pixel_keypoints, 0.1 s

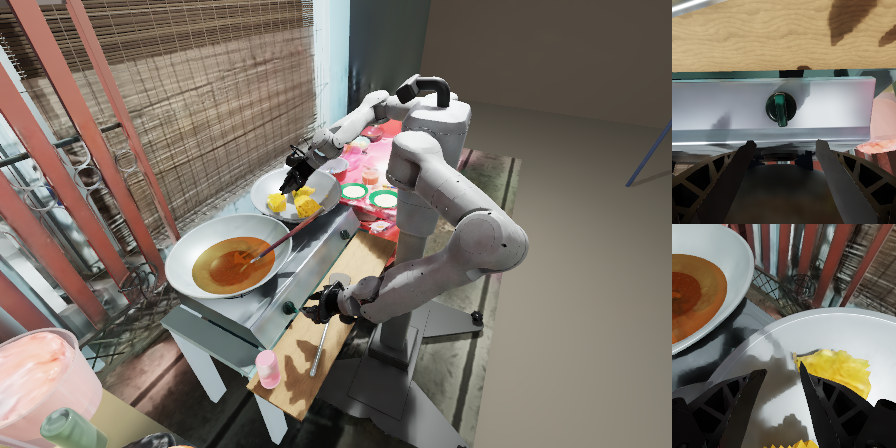R -209 -128 1185, -70 62 35, -22 -66 72, 34. L -88 244 933, -73 21 65, -47 54 -70, 56. Camera 1103, 0 -78 -62

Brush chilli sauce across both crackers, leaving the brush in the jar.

R474408555454442551453429556 L500616500466630504477608497
